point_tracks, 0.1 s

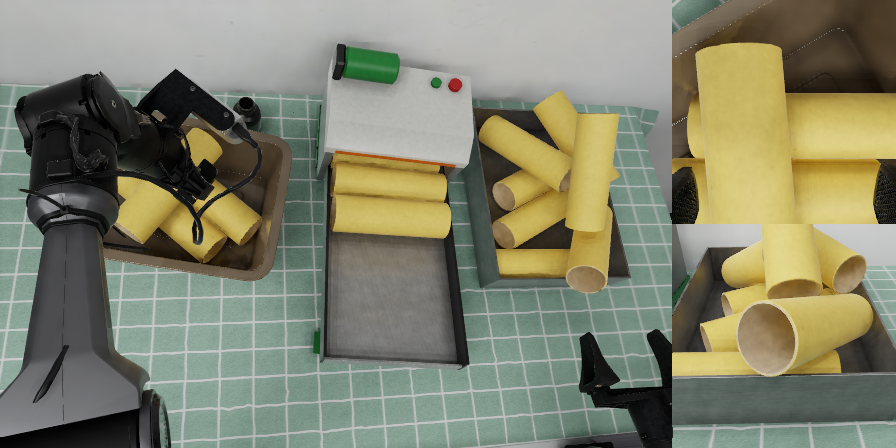R 392 160 647, -8 -82 57, 99 1 16, 100. L -195 -76 603, 5 4 100, 79 62 -7, 74. Camera 733, 17 -32 -93
0: (667.1, 436.9, 0.579)
1: (584.8, 343.3, 0.638)
2: (663.7, 340.9, 0.656)
10: (137.3, 143.6, 0.483)
11: (210.0, 186.3, 0.600)
12: (153.2, 141.3, 0.606)

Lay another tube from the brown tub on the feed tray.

0: (667.1, 436.8, 0.579)
1: (584.9, 343.2, 0.638)
2: (663.9, 340.8, 0.656)
10: (124.7, 139.4, 0.482)
11: (199.2, 181.2, 0.600)
12: (139.9, 138.0, 0.604)
